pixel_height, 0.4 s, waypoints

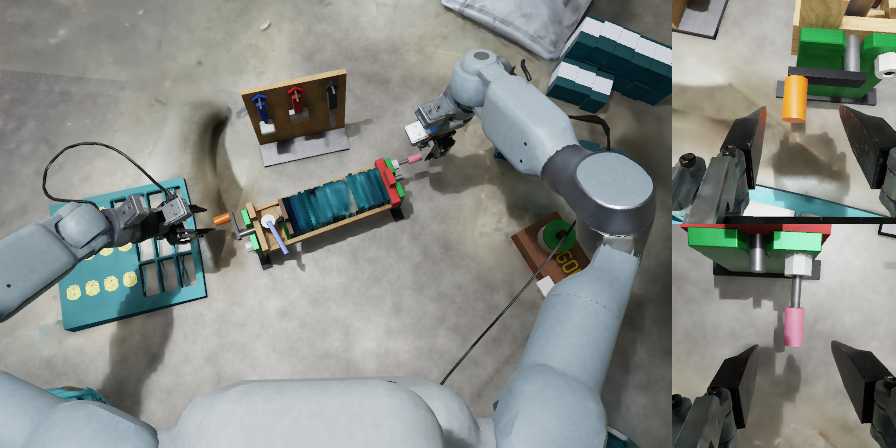R 199 1147 447, -18 98 -5, -44 -3 90, 50. L -289 1154 280, 57 78 25, 43 -3 -90, 49. Camera 1329, 0 97 23, 100 0 0

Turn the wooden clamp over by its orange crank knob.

R423149170497510501501 L205221163504509499501
